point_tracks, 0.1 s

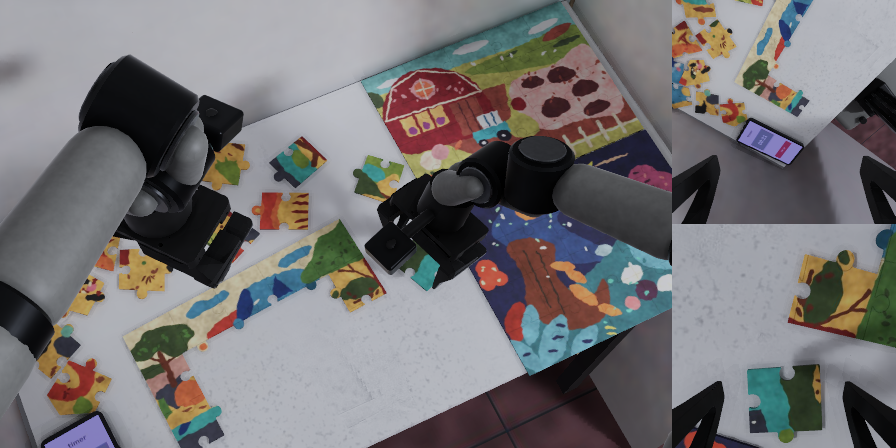R 97 42 1131, -24 60 76, -68 -66 31, 75. L -143 23 844, 3 41 91, 89 40 -21, 89. Camera 1095, 0 -41 -91
0: (449.8, 196.5, 1.040)
1: (444.6, 285.5, 1.116)
2: (388.8, 232.4, 1.145)
10: (149.9, 189.6, 0.735)
11: (230.7, 274.0, 0.832)
12: (126.8, 225.1, 0.856)

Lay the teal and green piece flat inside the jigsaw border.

0: (449.0, 198.2, 1.043)
1: (443.5, 286.1, 1.121)
2: (387.7, 233.3, 1.149)
10: (149.9, 189.6, 0.735)
11: (230.6, 274.0, 0.832)
12: (126.9, 225.2, 0.855)
